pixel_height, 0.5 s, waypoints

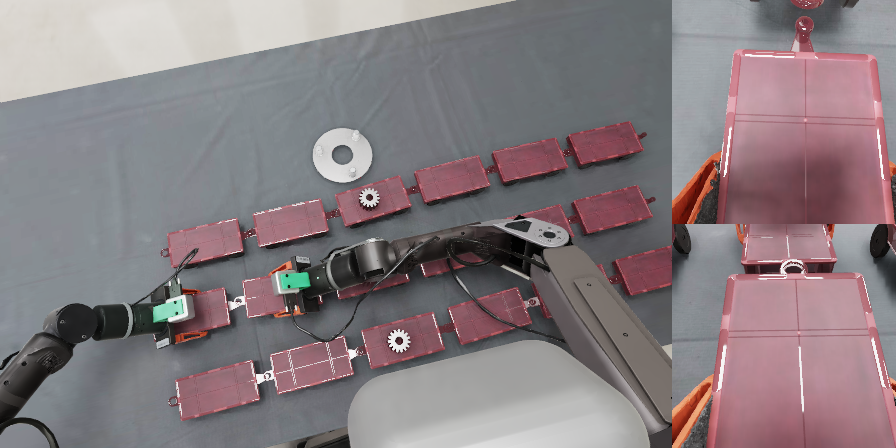R -115 877 119, -83 54 -17, -20 1 98, 75. L -281 889 81, 62 77 14, 24 -1 -97, 75. Camera 923, 0 96 29, 100 0 0

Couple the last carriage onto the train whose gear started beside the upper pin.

R279293044500500500487 L198312034501499500486
